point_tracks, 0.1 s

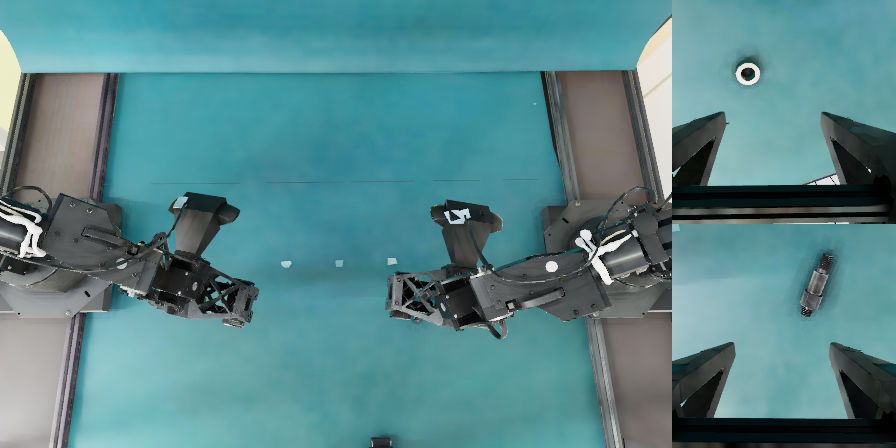R 131 115 678, -15 20 97, 98 14 12, 65. L -167 116 676, 19 32 93, 96 15 -24, 65. Camera 808, 1 -27 -96
0: (458.4, 298.8, 0.561)
1: (397.6, 298.5, 0.673)
2: (452.9, 305.7, 0.683)
10: (180.9, 287.5, 0.564)
11: (248.1, 308.9, 0.665)
12: (196.1, 297.6, 0.686)

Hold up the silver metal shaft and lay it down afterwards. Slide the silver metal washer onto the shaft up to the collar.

0: (446.6, 314.5, 0.565)
1: (402.9, 297.6, 0.687)
2: (457.6, 316.8, 0.682)
10: (190.2, 302.3, 0.566)
11: (244.3, 313.6, 0.680)
12: (187.4, 310.6, 0.683)
